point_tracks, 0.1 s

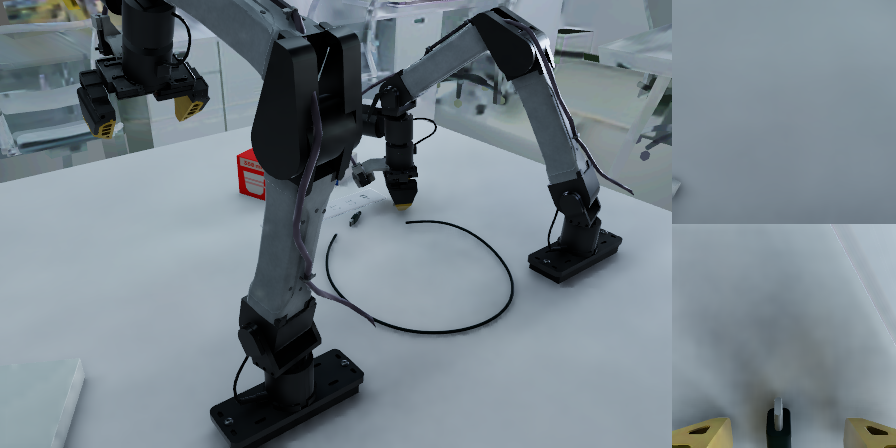R 137 -51 1283, 6 87 50, -7 -49 87, 39. L -256 -138 794, -28 57 77, 80 -31 52, 94. Camera 589, 0 -88 -48
0: (399.4, 148.8, 1.223)
1: (401.9, 207.0, 1.257)
2: (397.4, 194.4, 1.308)
10: (147.6, 48.1, 0.701)
11: (183.9, 111.2, 0.823)
12: (101.4, 130.0, 0.764)

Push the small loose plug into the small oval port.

0: (407.9, 133.3, 1.203)
1: (401.0, 192.1, 1.243)
2: (396.8, 178.3, 1.293)
10: (147.5, 48.0, 0.701)
11: (183.8, 111.0, 0.823)
12: (101.3, 129.8, 0.764)
